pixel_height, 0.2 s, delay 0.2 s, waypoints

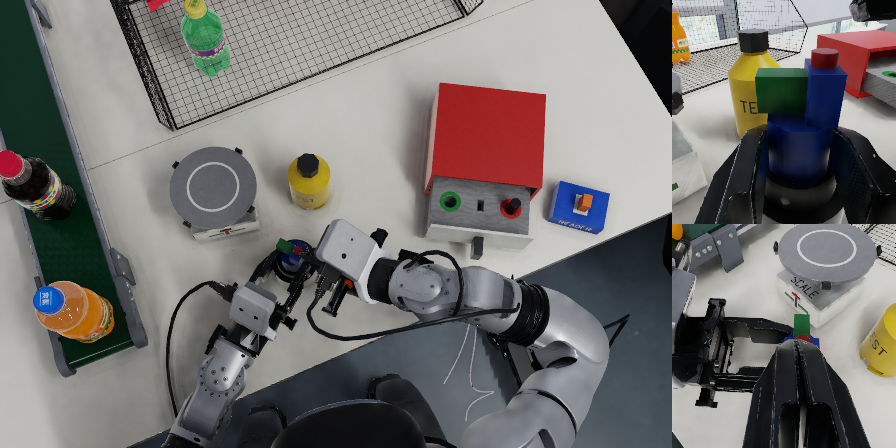R -33 802 199, -80 48 36, 42 2 91, 0. L -59 864 210, 47 3 88, 88 2 -47, 32. Camera 941, 0 96 29, 100 0 0

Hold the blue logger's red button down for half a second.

R304254121500501497500 L291260073500500500468
